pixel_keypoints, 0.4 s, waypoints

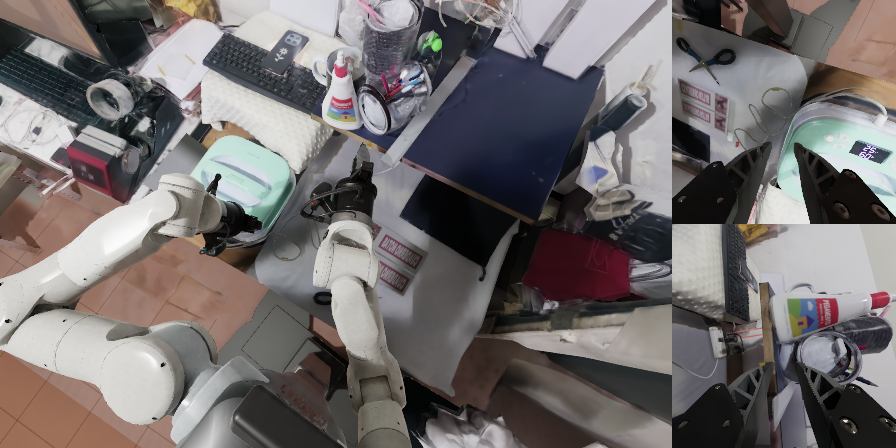R 55 -141 672, 13 -88 46, 20 -44 -88, 29. L -208 -1 815, 24 13 96, -95 -19 26, 28. Camera 966, 0 -30 -95

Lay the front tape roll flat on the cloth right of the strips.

R508461501525393478527375481 L388489500406497501425502499
